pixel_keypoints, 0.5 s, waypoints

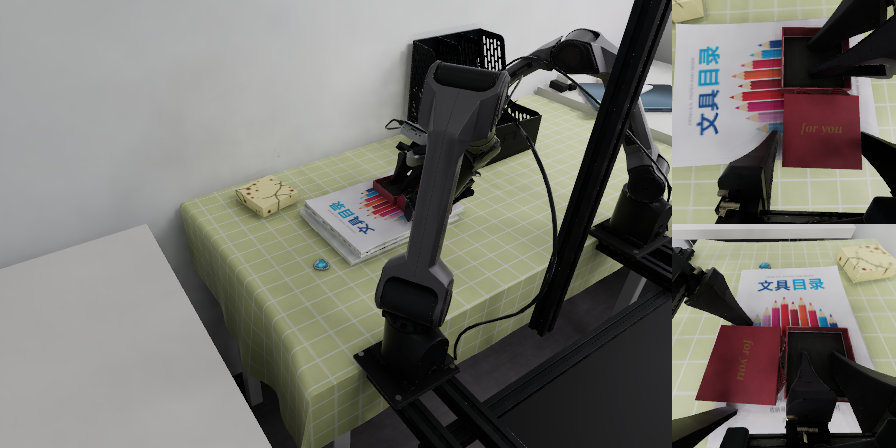R 146 -92 1119, -60 79 9, -54 -49 69, 31. L 197 -35 1048, -23 49 84, 87 -29 41, 99. Camera 631, 0 -81 -58

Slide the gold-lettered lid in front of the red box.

R596360488570433492558420488 L617410484616450487569473484
